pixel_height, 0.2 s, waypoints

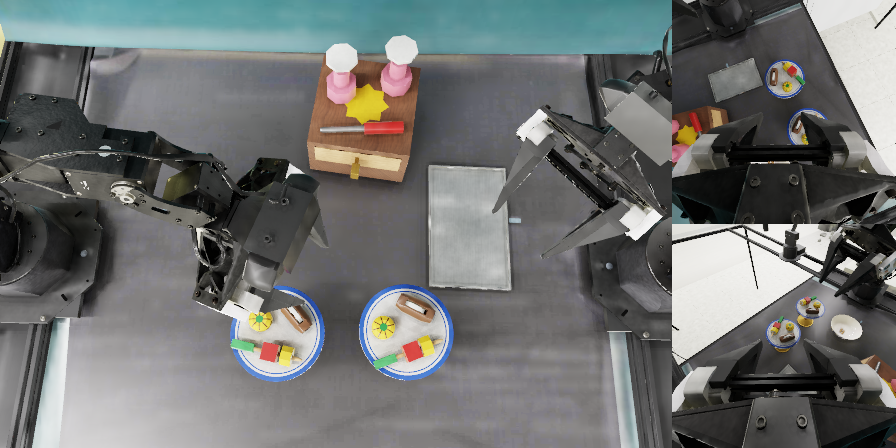R 193 513 153, -65 48 -59, -69 -4 73, 61. L -32 543 114, 59 78 -21, -38 3 -92, 60. Camera 787, -1 96 29, 100 1 0

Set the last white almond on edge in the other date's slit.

R547250276506498496501 L245256261500499500501
